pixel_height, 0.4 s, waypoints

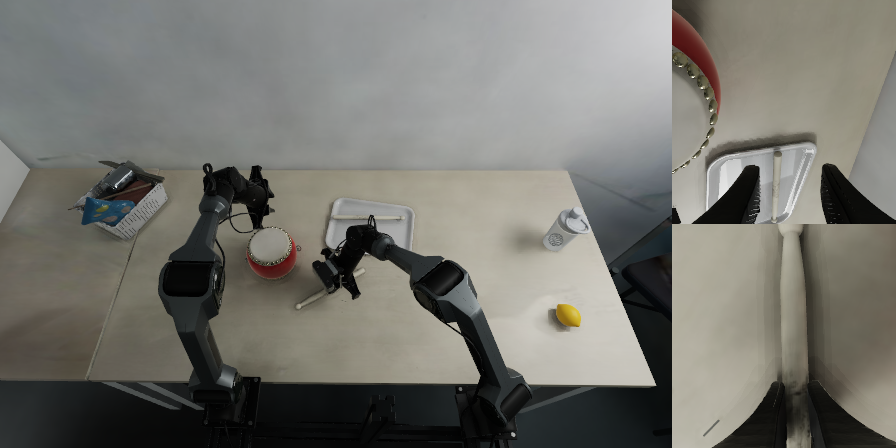R -26 1008 445, -35 91 -21, -52 -1 85, 14. L -190 839 618, 29 87 39, -6 -39 92, 35. Camera 1022, -1 84 55, 100 1 0

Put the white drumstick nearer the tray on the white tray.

R336277049506506502486 L269203183500500500501
